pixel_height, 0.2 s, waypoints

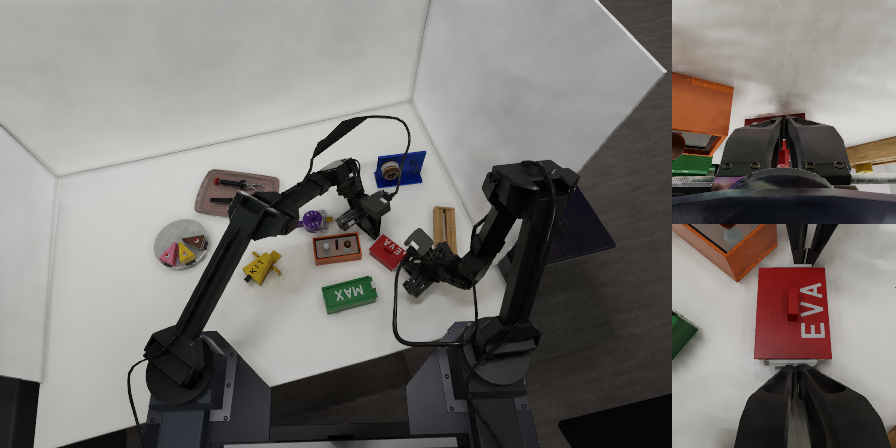R 169 925 374, -50 75 45, 67 0 74, 0. L 94 923 455, 39 75 -53, 81 -1 58, 0. Camera 942, -1 88 47, 100 1 0

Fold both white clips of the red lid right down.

L375237017500501500500
